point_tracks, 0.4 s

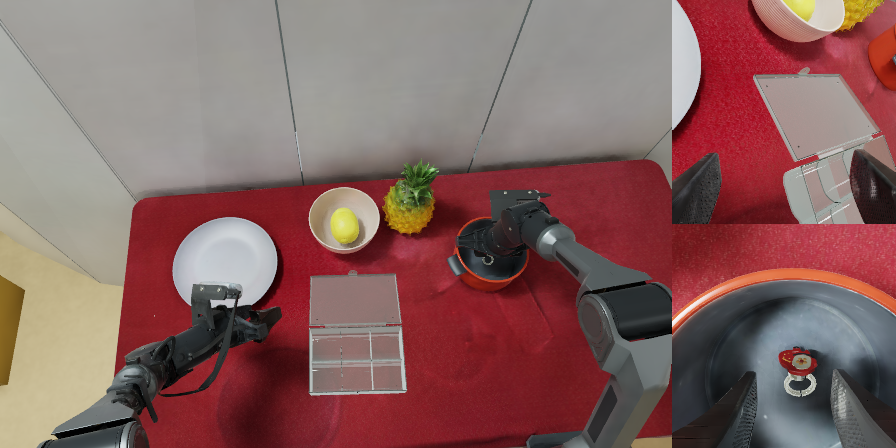R 315 47 1055, 2 22 97, 100 -1 -2, 40. L -135 158 925, 61 -23 76, 77 -5 -63, 71. Camera 1024, -2 -45 -89
0: (507.8, 235.3, 0.938)
1: (475.3, 247.3, 1.056)
2: (505.0, 247.1, 1.054)
10: (207.3, 338.7, 0.834)
11: (278.4, 313.8, 0.896)
12: (243.8, 310.8, 0.954)

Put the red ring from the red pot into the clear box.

0: (507.1, 236.3, 0.943)
1: (475.0, 248.1, 1.061)
2: (505.1, 247.8, 1.059)
10: (207.3, 338.7, 0.834)
11: (278.5, 313.8, 0.896)
12: (243.7, 310.8, 0.954)
